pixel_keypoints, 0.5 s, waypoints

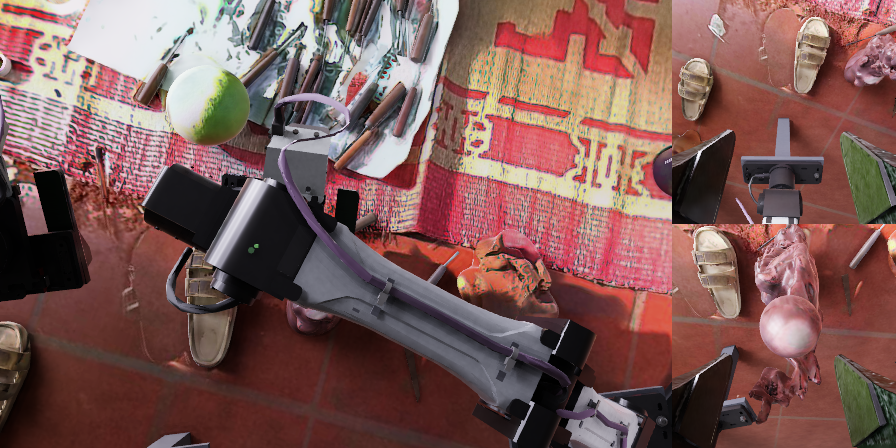R -52 36 686, 7 -11 99, 99 14 -5, 86. L -287 30 584, -4 -24 97, 99 -11 2, 86. Camera 1090, 0 -15 -99

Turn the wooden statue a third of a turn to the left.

R441556580420529571510546560 L139616500259536500146556500
